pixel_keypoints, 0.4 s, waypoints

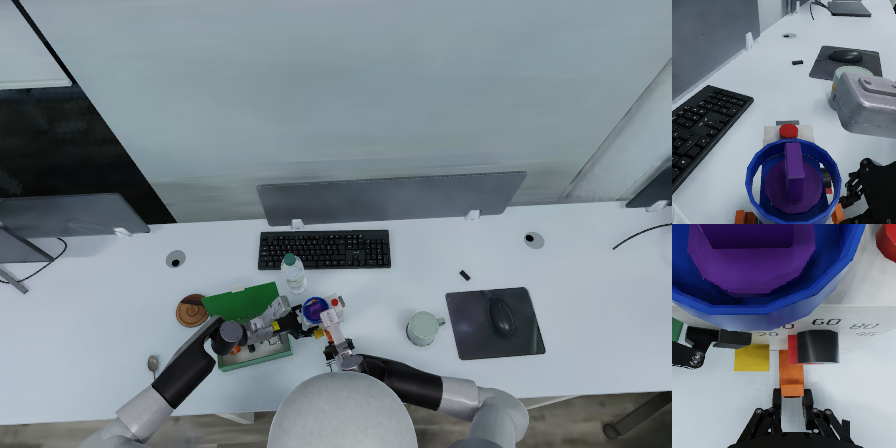R -3 357 1219, -21 -4 98, 91 -36 18, 20. L -77 277 1188, 79 -5 62, 41 78 -46, 54. Camera 1252, -2 -50 -87

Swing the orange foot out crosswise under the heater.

R506699499495680501501676498 L438654500476650508472634492
